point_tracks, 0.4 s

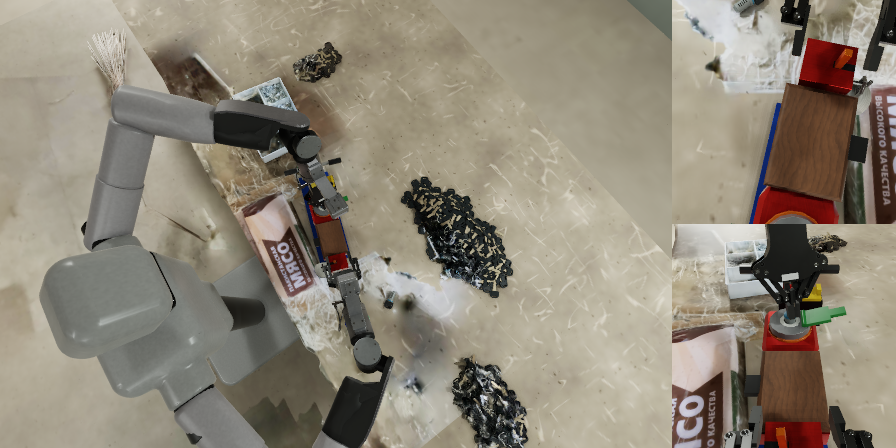R 8 96 883, -24 -75 61, 97 -24 9, 51. L -33 -53 940, 17 50 85, -87 49 -11, 0. Camera 1046, 1 -24 -97
0: (351.1, 299.8, 0.809)
1: (325.9, 263.2, 0.880)
2: (351.6, 256.5, 0.886)
10: (315.1, 179.3, 0.838)
11: (321.5, 207.0, 0.939)
12: (327.6, 203.6, 0.941)

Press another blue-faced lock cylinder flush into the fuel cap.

0: (351.1, 299.8, 0.809)
1: (325.8, 263.2, 0.880)
2: (351.8, 256.4, 0.886)
10: (315.3, 181.6, 0.856)
11: (321.3, 208.5, 0.956)
12: (327.3, 205.3, 0.959)
